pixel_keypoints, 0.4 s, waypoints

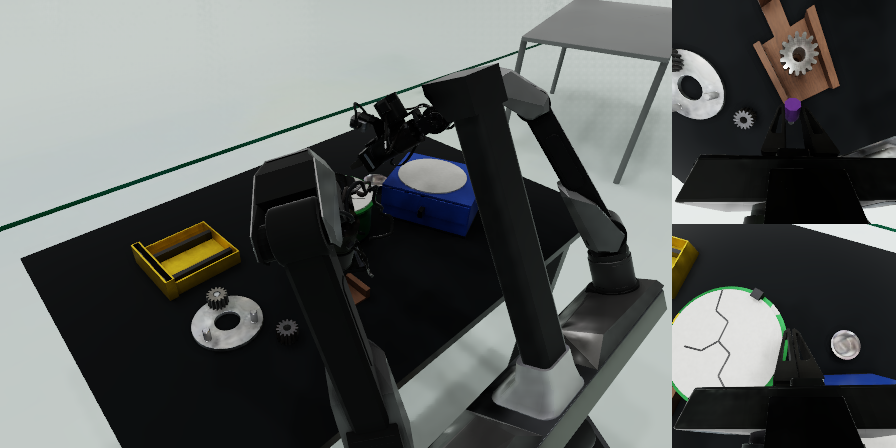R 44 -144 1162, -67 31 67, 47 -52 71, 0. L -9 104 882, -9 55 83, 98 -11 18, 18. Camera 694, 0 -81 -59

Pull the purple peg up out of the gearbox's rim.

R554383500516416500519411500 L503561491506628467496629471
